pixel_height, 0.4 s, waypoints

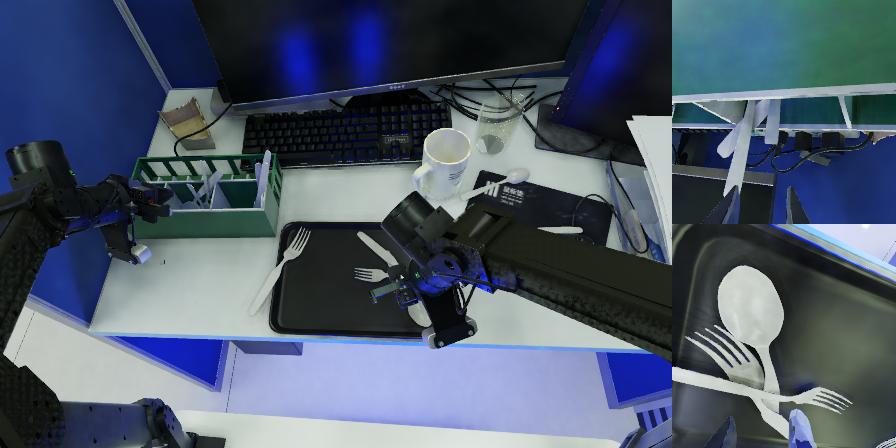R 66 649 254, -15 97 20, -94 -8 -34, 24. L -337 562 396, 34 70 63, -92 11 37, 23. Camera 723, -8 87 49, 100 9 0

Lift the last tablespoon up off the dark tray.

R409281071505487492499 L162192161500500500501
